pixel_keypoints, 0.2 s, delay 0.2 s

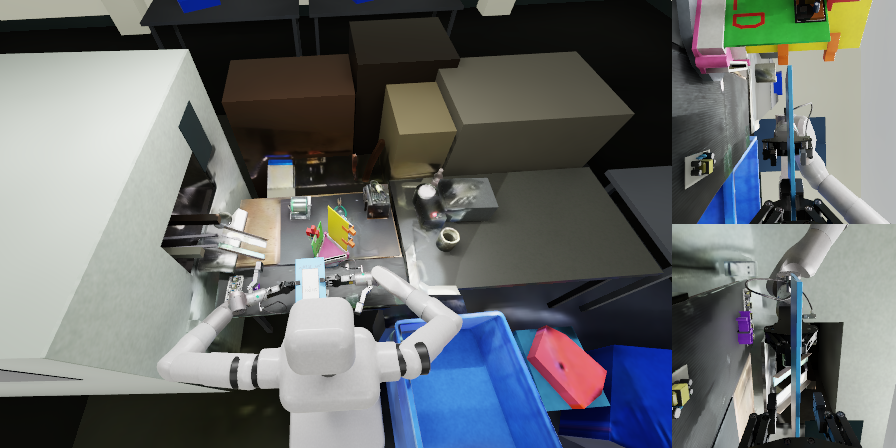R -53 247 1265, -100 7 -2, -2 -53 -85, 35. L -162 253 1262, 94 -29 16, -1 -53 -85, 4. Camera 1330, -2 -53 -85

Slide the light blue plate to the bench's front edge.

R518583501490591504489582496 L435602500462588504462589496
